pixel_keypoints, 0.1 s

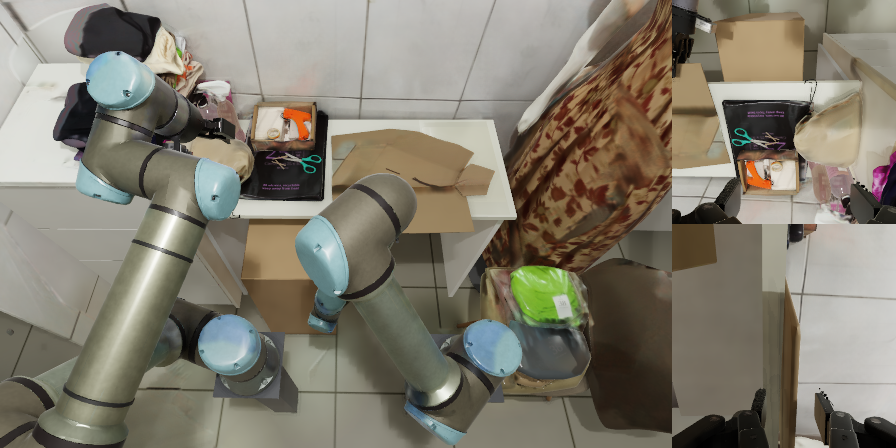R 75 11 1196, 37 -83 41, -4 -46 -89, 42. L -268 -179 828, 5 2 100, -100 -2 5, 88. Camera 1045, -2 -51 -86

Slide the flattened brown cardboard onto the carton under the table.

R531558496543512493544500500
